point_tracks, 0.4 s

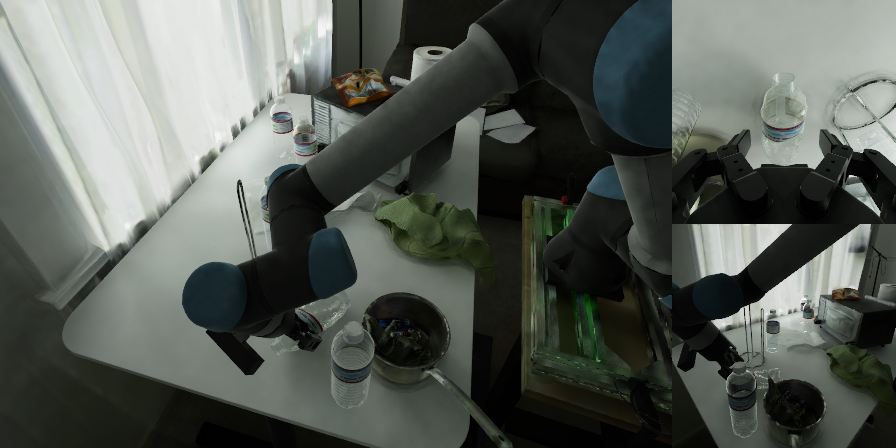R -73 173 709, 23 32 92, -74 -56 38, 78. Camera 682, 0 -74 -67
0: (270.2, 312.5, 0.599)
1: (315.3, 338.4, 0.691)
2: (277.0, 303.1, 0.728)

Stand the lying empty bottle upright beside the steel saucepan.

0: (274.1, 313.3, 0.618)
1: (318.3, 338.7, 0.708)
2: (281.0, 304.0, 0.746)
